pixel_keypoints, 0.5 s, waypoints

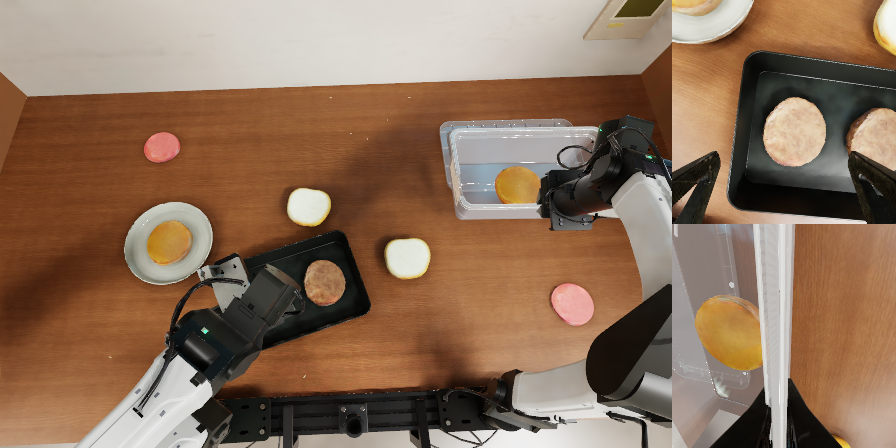R 390 -31 722, 1 10 99, 1 99 -10, 9. L -150 139 672, -15 -7 99, 90 -43 10, 93. Camera 789, -1 -37 -93

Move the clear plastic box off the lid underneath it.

R748553444704543453705559455 L422639565456598555405649555
